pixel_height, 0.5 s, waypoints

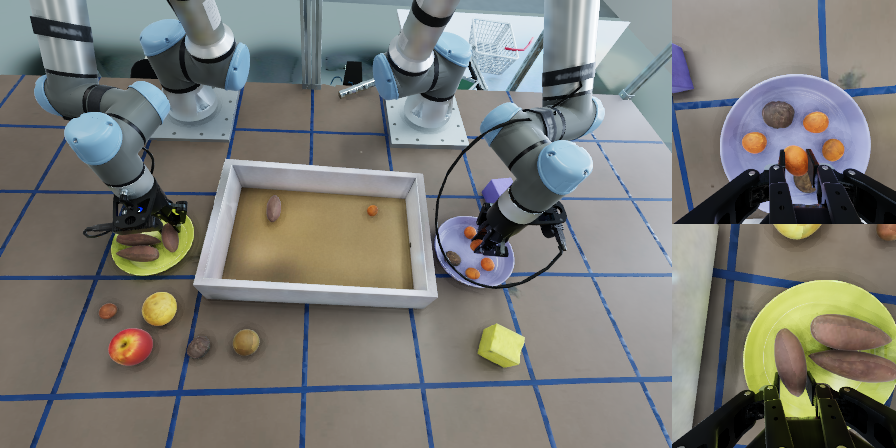R -366 684 373, 0 100 0, -98 0 -19, 34. L 386 651 335, 0 100 0, -6 0 -100, 27. Camera 708, 5 86 50, 100 -6 0

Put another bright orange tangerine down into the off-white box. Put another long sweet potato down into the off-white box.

R161217076500500500474 L486238095500500500501
